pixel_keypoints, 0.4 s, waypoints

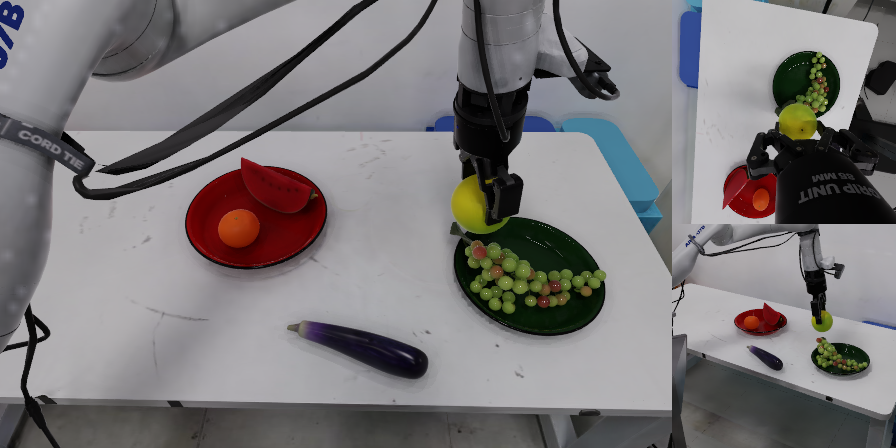R 200 -35 621, 18 60 78, 20 76 -62, 76. Camera 611, -2 -66 -75

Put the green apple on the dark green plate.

R703382536675437528709504540
